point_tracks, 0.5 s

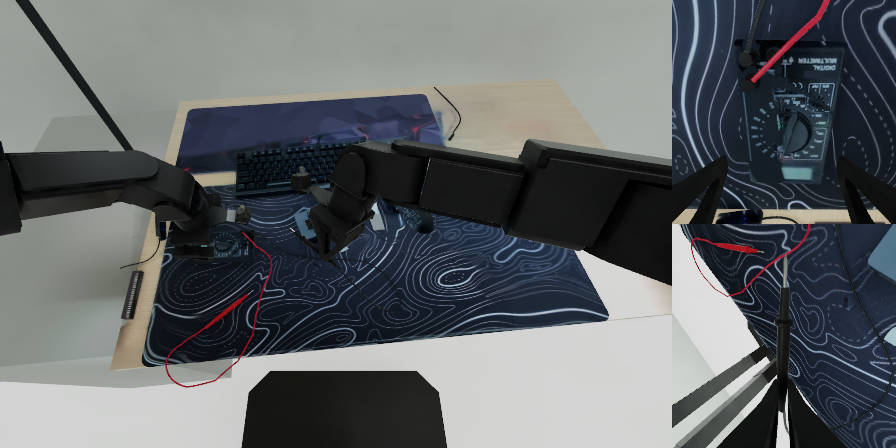R -15 50 505, -32 78 53, 53 -31 78, 6. L -263 32 625, -1 49 87, 7 87 -48, 85. Base. Camera 601, 0 -51 -86
0: (351.9, 194.2, 0.441)
1: (322.5, 256.5, 0.495)
2: (331.2, 250.4, 0.516)
10: (186.1, 209.0, 0.520)
11: (207.0, 262.8, 0.600)
12: (213.9, 217.7, 0.651)
base: (0.000, 0.000, 0.000)

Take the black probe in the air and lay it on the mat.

0: (351.7, 194.2, 0.441)
1: (323.5, 255.8, 0.498)
2: (330.1, 251.1, 0.513)
10: (168.2, 221.9, 0.459)
11: (208.5, 250.5, 0.576)
12: (213.1, 202.3, 0.581)
